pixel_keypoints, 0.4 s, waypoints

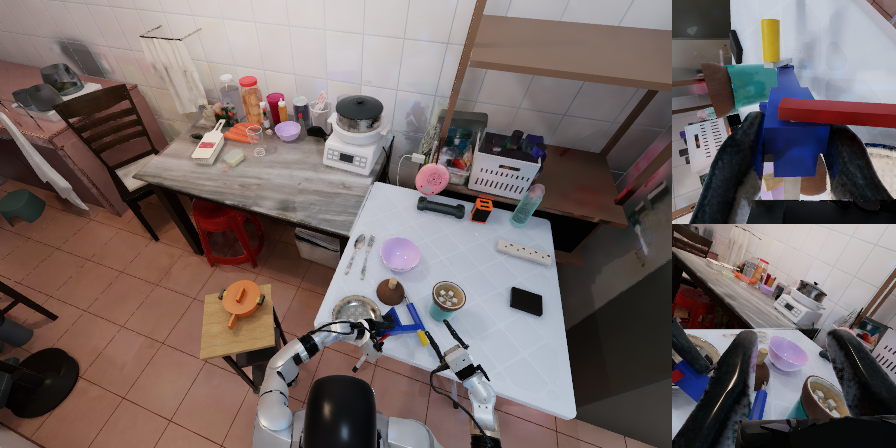R 261 269 797, -44 -73 52, 83 -56 -9, 44. L 163 326 947, 87 14 47, -44 65 62, 33. Camera 1034, -2 -65 -76

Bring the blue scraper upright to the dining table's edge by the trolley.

R630721500588664500611643500 L521655486553656473556651494
